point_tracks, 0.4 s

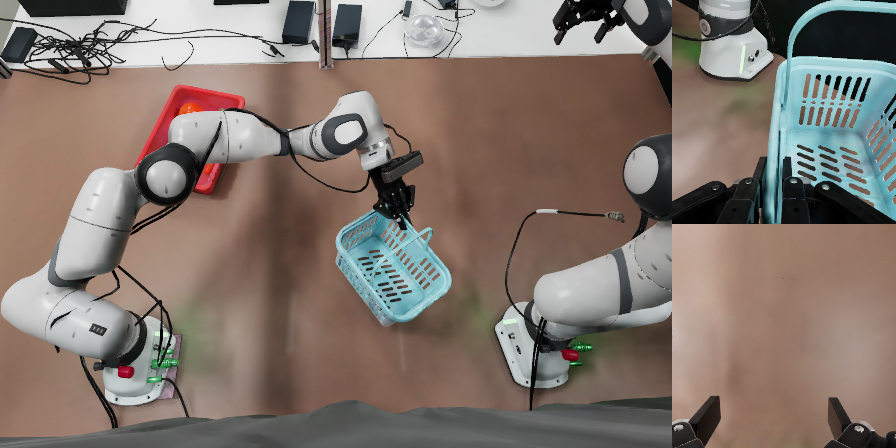R 553 -419 971, 2 44 90, 100 -7 1, 88. L 179 -1 1097, 39 89 22, -78 45 -44, 15. Camera 1182, 1 -40 -92
0: (605.4, -6.9, 0.863)
1: (553.0, 43.0, 0.971)
2: (599.8, 40.1, 0.972)
10: (388.3, 181.4, 1.071)
11: (400.3, 226.8, 1.089)
12: (409.9, 220.7, 1.105)

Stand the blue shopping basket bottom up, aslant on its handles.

10: (374.2, 171.9, 1.095)
11: (395.0, 213.2, 1.103)
12: (397.5, 210.5, 1.120)
